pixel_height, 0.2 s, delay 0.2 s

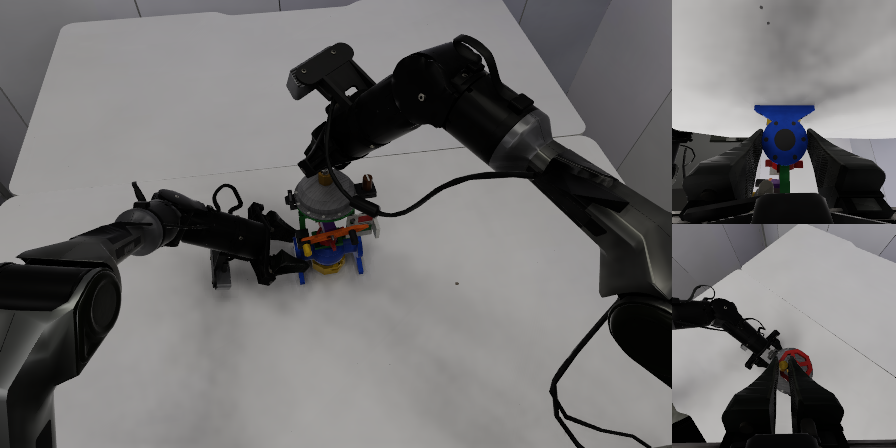R -22 419 432, -52 76 39, 64 4 77, 10. L -64 644 430, 76 63 17, -22 0 98, 52. Camera 688, 0 80 60, 100 0 0

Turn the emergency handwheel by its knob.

R339150262502503498498 L297252043500500500459
